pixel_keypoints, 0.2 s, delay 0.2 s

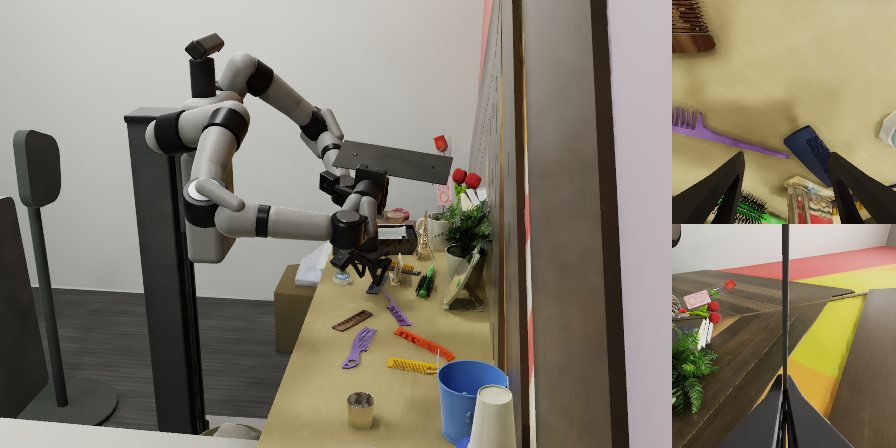R 97 -114 1611, 32 -52 79, 5 -82 -56, 2. L 88 139 1905, 8 88 47, -64 -32 70, 60. Camera 841, 0 -94 -34

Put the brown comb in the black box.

R528463500544427499545418501 L516551443506613435527626439
